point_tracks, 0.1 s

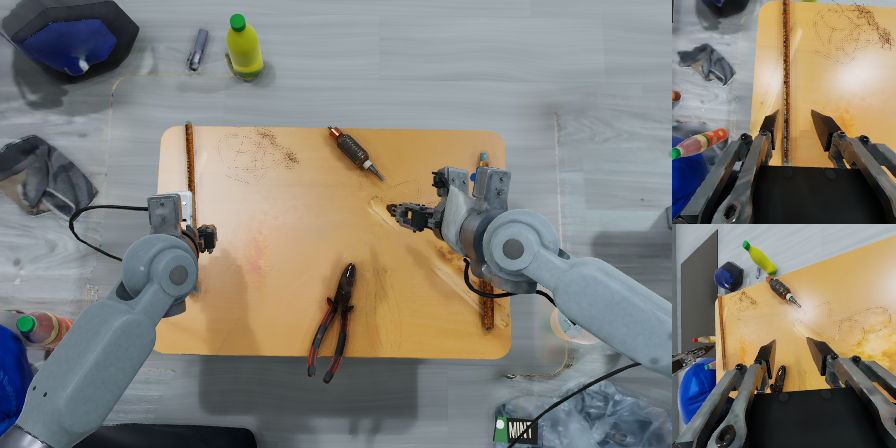R 106 -24 1282, -44 -17 88, 89 6 45, 44. L -236 9 1328, -2 -18 98, 100 -7 1, 43. Camera 1365, 1 -22 -98
0: (444.0, 221.6, 1.176)
1: (385.2, 207.7, 1.267)
2: (418.9, 210.3, 1.296)
10: (182.5, 243.9, 1.210)
11: (213.2, 228.1, 1.329)
12: (175.5, 230.7, 1.328)

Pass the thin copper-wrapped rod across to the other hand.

0: (446.3, 224.1, 1.170)
1: (387.3, 209.9, 1.261)
2: (420.6, 213.8, 1.290)
10: (179.1, 237.1, 1.213)
11: (209.5, 223.8, 1.332)
12: (172.2, 226.6, 1.331)
